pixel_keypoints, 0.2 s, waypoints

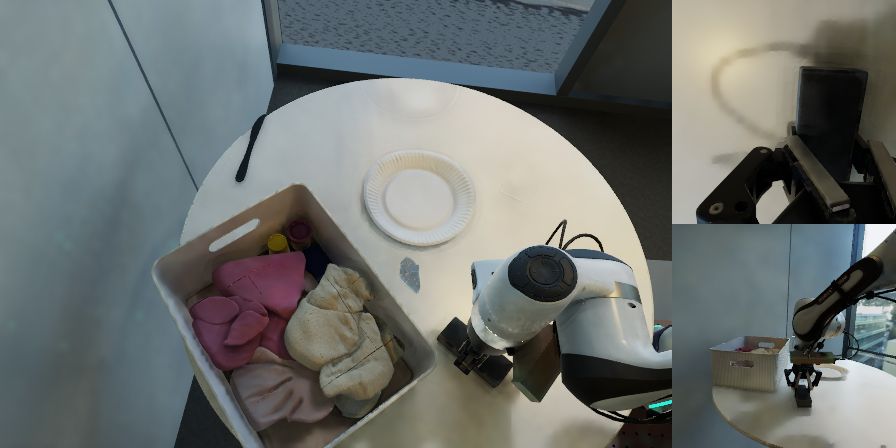R 240 220 840, 2 48 88, -69 65 -34, 46. Camera 865, 0 -47 -88

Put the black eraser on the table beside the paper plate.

R657654504641674497633690513
